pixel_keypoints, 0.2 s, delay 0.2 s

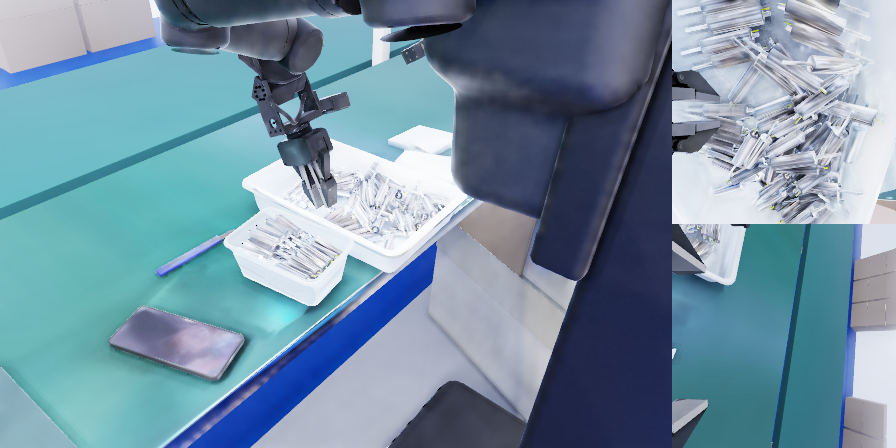R 145 -344 1087, -74 26 61, 43 -52 74, 107. L -22 -47 972, 34 89 30, 70 -2 -72, 19. Camera 571, 0 -81 -58

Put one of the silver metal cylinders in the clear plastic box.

L468386508498478509485478505
